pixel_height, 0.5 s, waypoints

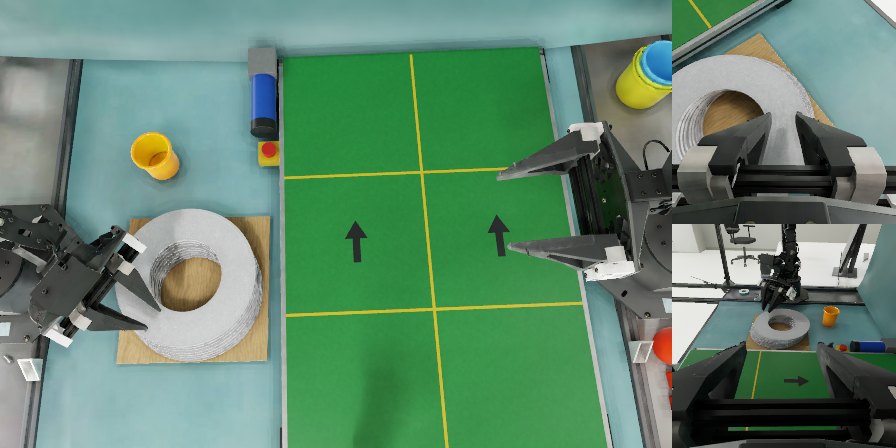R 173 496 158, -99 12 -6, -7 -2 100, 67. L -264 694 78, 60 70 -40, -56 1 -83, 23. Camera 769, -1 96 28, 100 1 0

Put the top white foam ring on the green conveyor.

R514210273 L142316072500500501501
